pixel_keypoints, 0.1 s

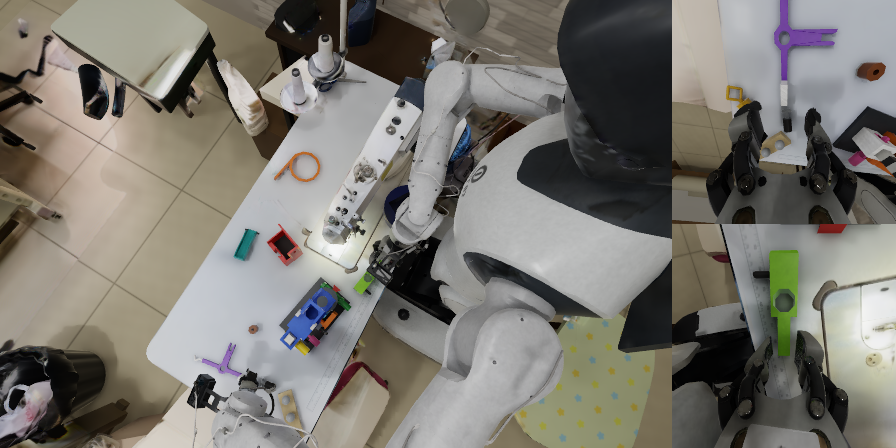R 132 125 994, -32 59 74, -77 -61 16, 31. L -244 435 864, -23 17 96, 33 -91 24, 55. Camera 1017, 0 -24 -97

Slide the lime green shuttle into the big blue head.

R560528500545563502540557498 L409764500417717501404764499
